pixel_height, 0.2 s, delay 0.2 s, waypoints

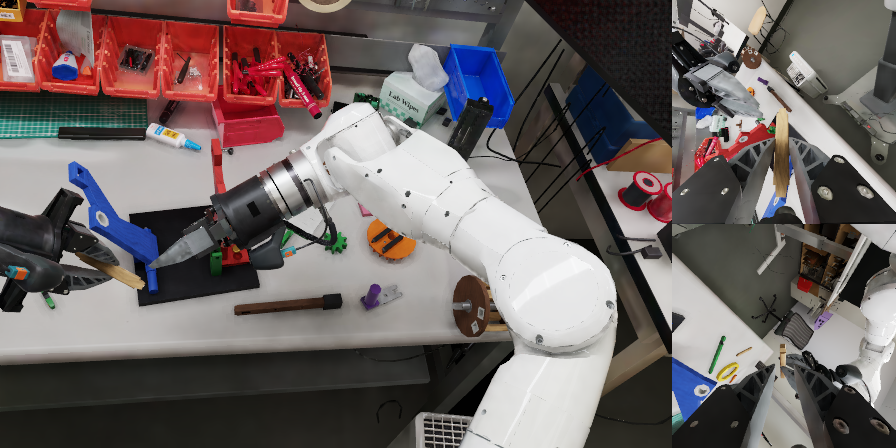R -107 623 391, -81 39 -44, 0 -75 -66, 21. L -168 640 377, 65 71 26, -41 62 -67, 15. Camera 858, 15 79 60, 98 -18 0

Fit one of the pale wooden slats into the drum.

R168251237500501500501 L106267219500500500485
